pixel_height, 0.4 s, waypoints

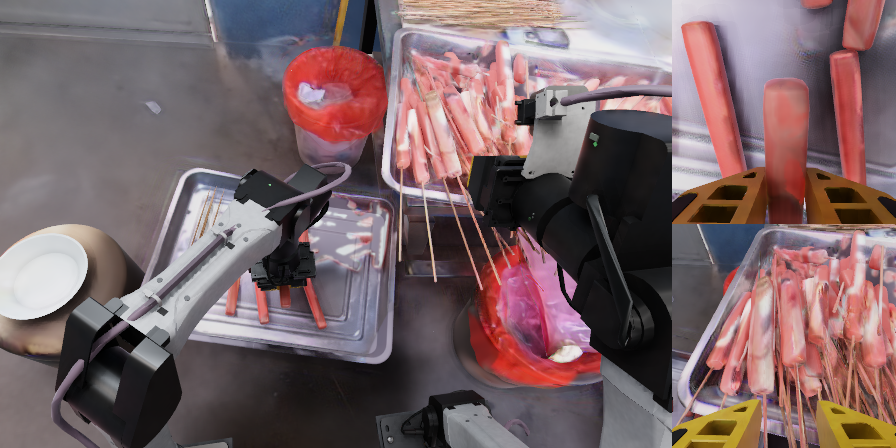R 206 360 281, -6 52 85, 100 0 7, 27. L -45 675 258, 1 100 -4, 99 0 13, 16. Camera 996, 6 87 49, 100 -6 0

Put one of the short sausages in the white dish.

R501165636500500500501 L187276325506500504498
